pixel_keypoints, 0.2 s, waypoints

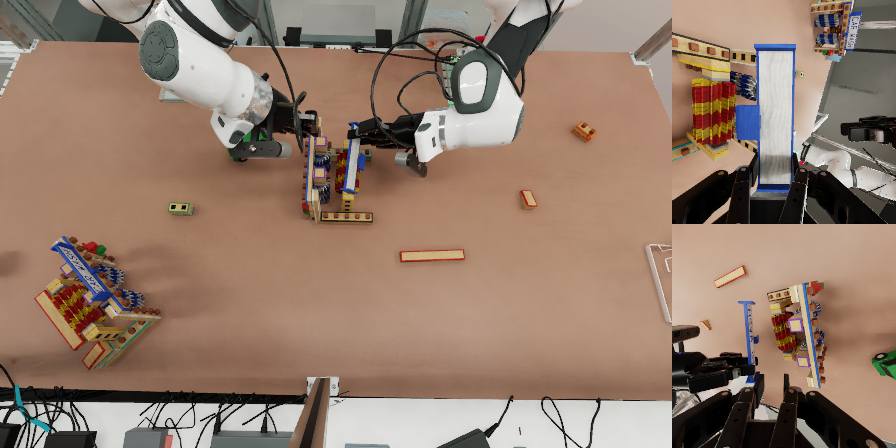R -61 -206 704, 46 4 89, -88 -10 46, 28. L 50 -215 781, -84 -6 54, -53 -13 -84, 44. Camera 935, 0 -32 -95

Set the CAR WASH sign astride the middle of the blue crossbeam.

R439335500483362498463363502 L555353508508358526512364484
